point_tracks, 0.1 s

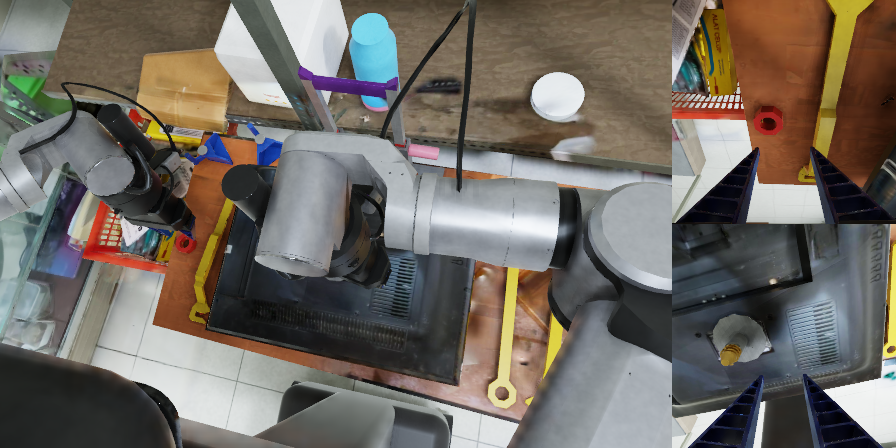R 31 75 673, 22 27 94, 89 33 -31, 42. L -302 19 881, 15 39 91, 97 12 -22, 53. Camera 854, -20 -25 -95
0: (339.8, 258.3, 0.560)
1: (338.7, 267.0, 0.682)
2: (376.4, 282.2, 0.663)
10: (147.4, 207.6, 0.772)
11: (197.2, 236.3, 0.873)
12: (163.6, 231.5, 0.889)

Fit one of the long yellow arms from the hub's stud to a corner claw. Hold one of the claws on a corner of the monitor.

0: (359.6, 263.4, 0.555)
1: (354.1, 273.5, 0.676)
2: (393.2, 288.8, 0.657)
10: (153.6, 199.7, 0.772)
11: (201.4, 232.5, 0.871)
12: (167.4, 227.5, 0.887)
